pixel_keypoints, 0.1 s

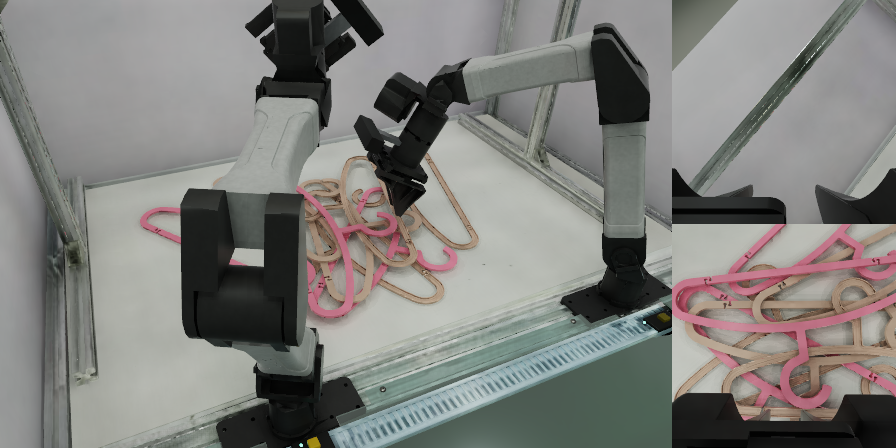R 119 -35 986, -45 77 45, -18 -58 79, 33. L -84 -282 771, -5 -71 70, 62 53 58, 68. Camera 629, 0 -82 -58

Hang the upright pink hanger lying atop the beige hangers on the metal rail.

R595394498565482497556459497 L442279500465251502422183498
